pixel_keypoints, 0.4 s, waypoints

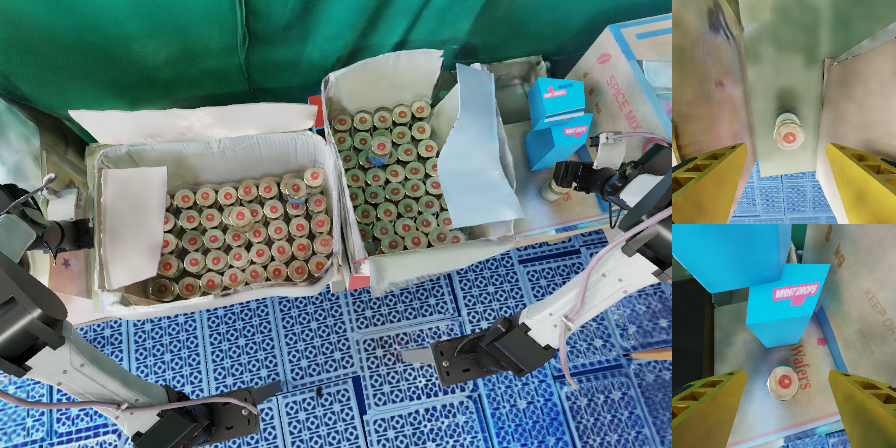R 567 -130 927, 1 -42 91, 100 2 -1, 78. L -546 24 882, -5 3 100, 99 -15 5, 78. Camera 992, 0 -32 -95

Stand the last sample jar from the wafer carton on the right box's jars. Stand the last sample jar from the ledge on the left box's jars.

R745469601698443590739444591 L251540607302532593258542594
